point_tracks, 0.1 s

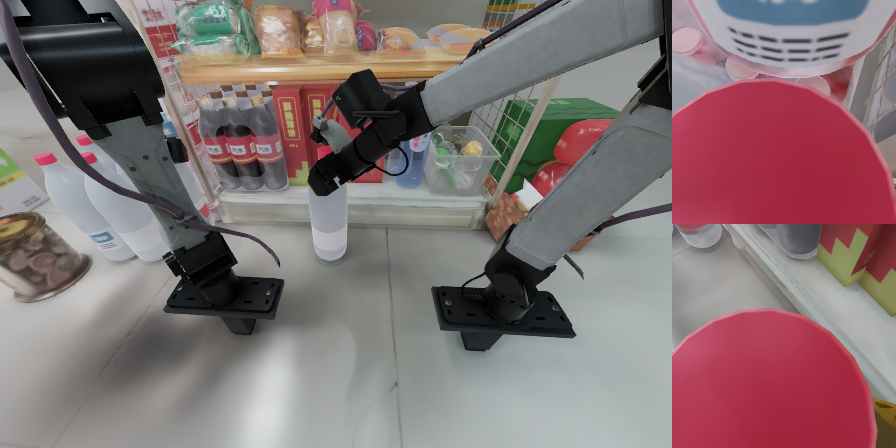R -14 -103 551, -51 22 83, 65 -52 55, 75. L -443 -162 631, -18 7 98, 96 -21 19, 75. Camera 549, -4 -74 -67
0: (361.9, 152.8, 0.451)
1: (314.6, 187.2, 0.525)
2: (343.2, 169.2, 0.577)
10: (133.3, 142.1, 0.514)
11: (182.7, 157.8, 0.640)
12: (141.9, 163.6, 0.622)

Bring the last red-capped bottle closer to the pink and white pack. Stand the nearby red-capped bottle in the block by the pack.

0: (363.4, 161.0, 0.454)
1: (322.9, 191.4, 0.537)
2: (339.1, 180.4, 0.568)
10: (141.0, 152.3, 0.524)
11: (180.7, 168.6, 0.646)
12: (158.0, 172.4, 0.636)
